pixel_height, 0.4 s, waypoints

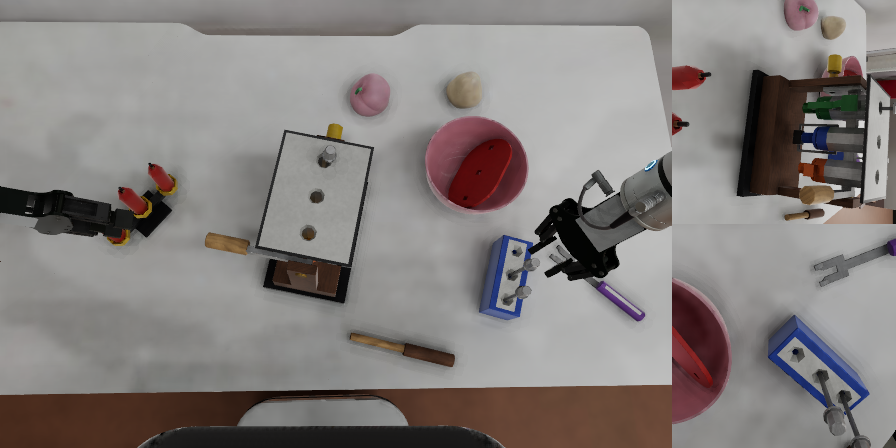R 266 601 131, -30 94 -18, 51 0 -86, 25. L -224 553 154, 84 54 -2, 54 -84 -1, 39. Camera 782, 3 96 27, 100 -3 0

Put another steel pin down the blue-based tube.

R537262138500500500501 L112223228500500500499
